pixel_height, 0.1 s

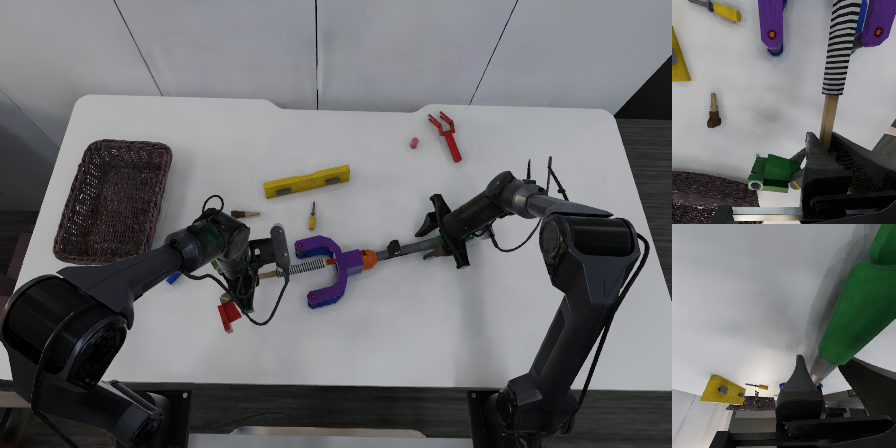R 221 880 349, -51 85 -12, 26 2 -96, 47. L -152 817 247, 0 100 -1, 26 -1 -97, 20. Camera 903, 2 91 41, 100 -3 0

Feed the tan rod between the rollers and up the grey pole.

R426245021500500499501 L247280086500500500480
